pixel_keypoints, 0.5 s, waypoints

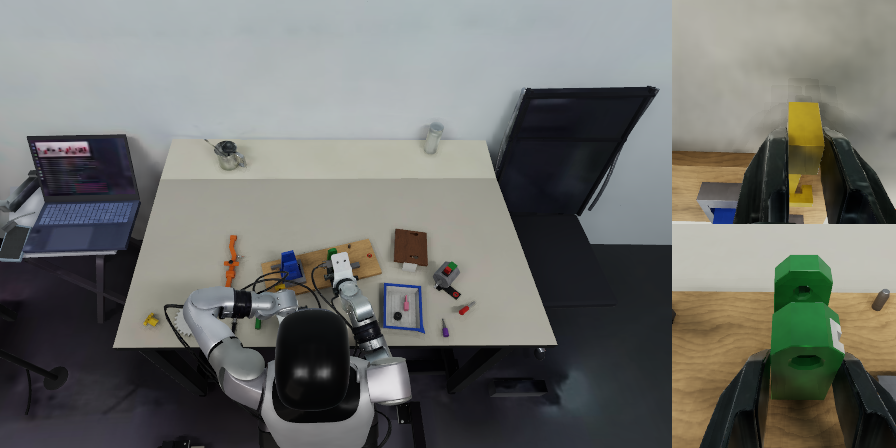R -2 121 1165, -24 -41 88, 96 -22 16, 30. L -136 242 1093, -11 35 93, -96 22 -19, 15. Camera 1068, 2 -57 -82

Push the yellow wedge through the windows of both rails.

R510597503496567507503564503 L449608513446621513453618510
